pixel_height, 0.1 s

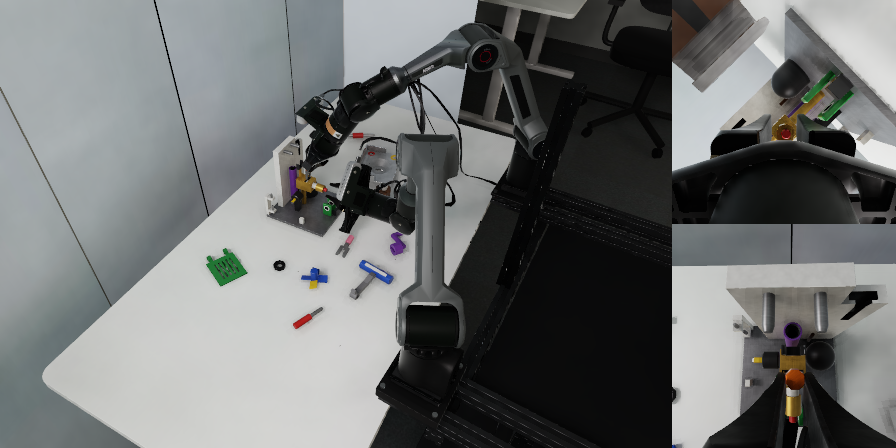R -57 712 961, -45 87 23, 46 0 89, 13. L -4 778 938, -71 25 66, -33 71 -62, 22. Camera 851, 0 69 73, 100 0 0

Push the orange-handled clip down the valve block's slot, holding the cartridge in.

R311164139500500500487 L331191073500500500499
